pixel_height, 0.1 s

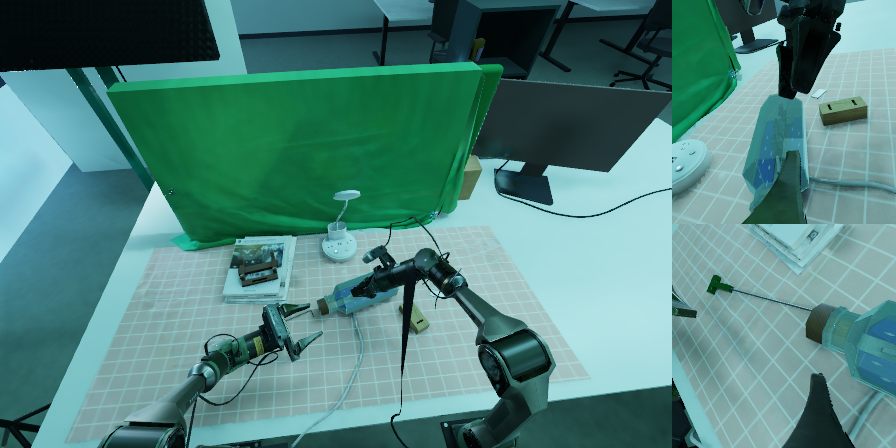R 57 738 405, -72 68 8, 55 50 67, 46. L -76 721 305, 86 18 47, 44 18 -88, 70. Camera 916, -1 75 66, 100 2 0

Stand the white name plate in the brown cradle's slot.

R373286160507492487501 L311320195
